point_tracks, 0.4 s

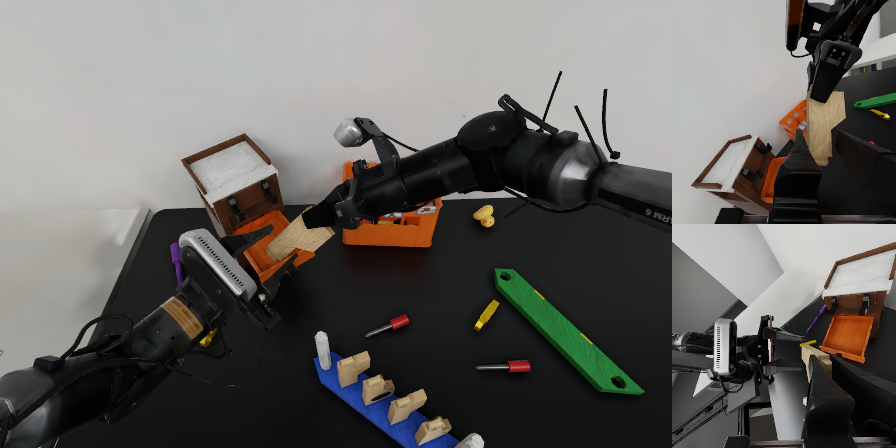R -29 -10 461, -87 31 38, 32 -24 92, 13. L -79 30 469, 61 -52 59, 66 75 -2, 42. Camera 628, -4 -65 -76
0: (401.2, 183.5, 0.414)
1: (309.0, 218.9, 0.446)
2: (318.5, 213.3, 0.476)
10: (199.2, 307.2, 0.399)
11: (291.1, 264.6, 0.469)
12: (260.5, 229.5, 0.470)

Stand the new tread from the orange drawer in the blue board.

0: (401.2, 183.7, 0.414)
1: (309.8, 218.4, 0.448)
2: (317.7, 213.8, 0.473)
10: (195.5, 311.5, 0.396)
11: (288.7, 269.2, 0.467)
12: (257.7, 233.5, 0.469)
